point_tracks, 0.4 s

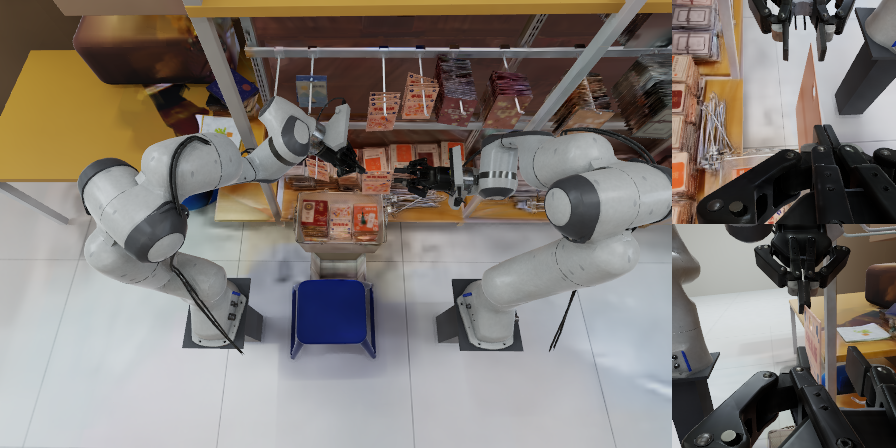R 192 -151 1129, -99 -9 6, 10 -88 46, 34. L 75 -164 1110, 73 38 57, -10 88 -47, 3. Camera 1705, -2 -39 -92
0: (437.0, 178.5, 1.122)
1: (397.6, 182.6, 1.117)
2: (398.1, 168.3, 1.142)
10: (331.7, 150.6, 1.043)
11: (360.5, 173.2, 1.105)
12: (361.0, 167.1, 1.116)

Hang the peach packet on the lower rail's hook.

0: (430.2, 178.1, 1.121)
1: (390.8, 181.8, 1.117)
2: (391.3, 168.9, 1.140)
10: (331.8, 150.6, 1.043)
11: (360.6, 172.8, 1.106)
12: (361.0, 167.5, 1.115)
